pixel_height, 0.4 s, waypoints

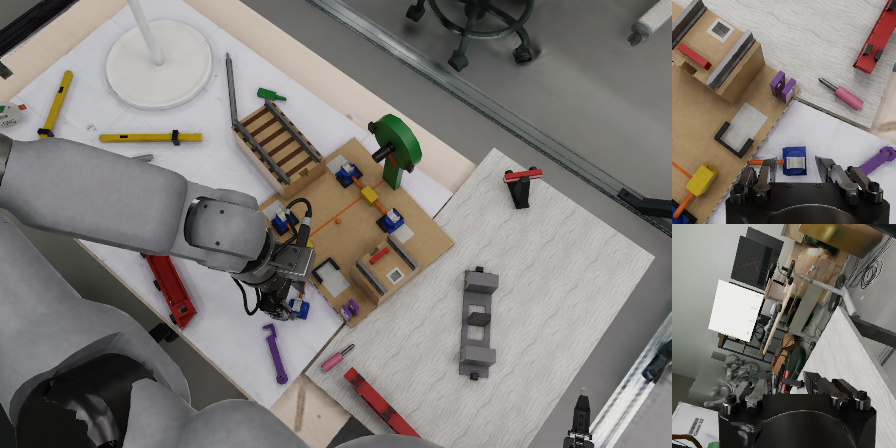R 343 871 87, 28 11 95, 31 93 -20, 33. L -63 976 250, 24 97 -7, -26 -1 -97, 43. Camera 1016, 0 93 37, 100 0 0

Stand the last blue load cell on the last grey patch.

R584401145500500500501 L296305030500499501501
